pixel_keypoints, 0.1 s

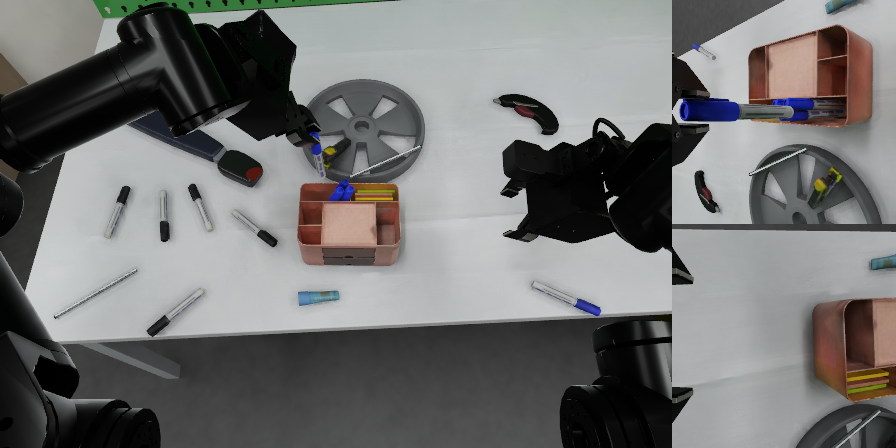R 299 -16 778, -36 35 86, 9 -91 40, 73. L -42 -144 720, 58 35 73, 3 -91 41, 18. Camera 857, -4 -46 -89

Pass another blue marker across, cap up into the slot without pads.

R746482494697563497698488503 L412298515462358512461373521
